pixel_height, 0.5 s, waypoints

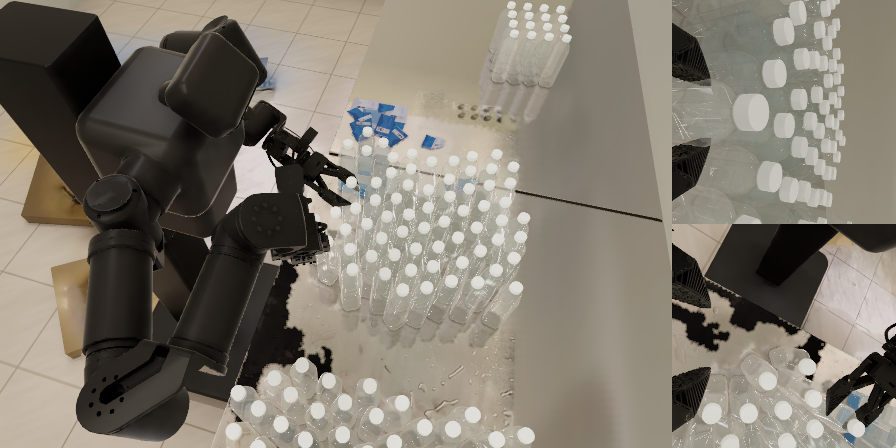R -75 824 472, -7 93 37, 98 0 19, 57. L 50 1004 751, 82 34 -46, -49 0 -87, 50. Camera 1148, 0 84 55, 100 0 0

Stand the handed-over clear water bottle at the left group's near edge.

R300252324500500500501 L354199134500500500464
